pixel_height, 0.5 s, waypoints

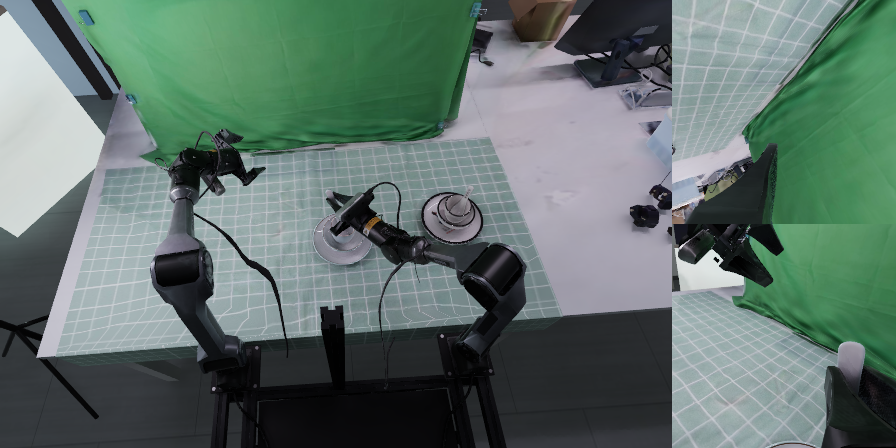R -24 820 554, -68 14 71, 70 -14 70, 15. L -253 782 676, 42 61 67, -57 -39 72, 98. Camera 1022, -2 86 50, 100 2 0

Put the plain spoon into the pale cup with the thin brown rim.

R334209154500499500496 L249155239500500500501
